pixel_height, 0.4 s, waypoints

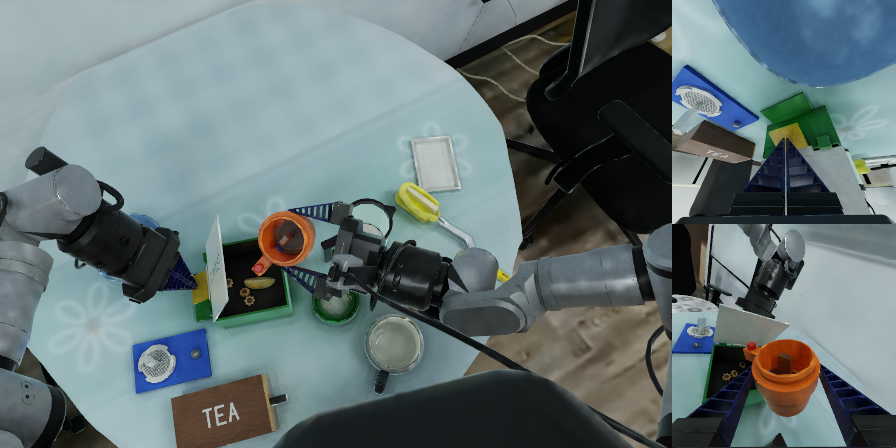R -74 695 263, -95 9 30, 22 -50 84, 86. L -251 798 216, 39 91 -12, 31 -1 95, 4. Camera 867, 0 92 38, 100 0 0

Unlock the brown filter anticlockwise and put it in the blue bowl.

R336290171454498515486 L189278105500500500500
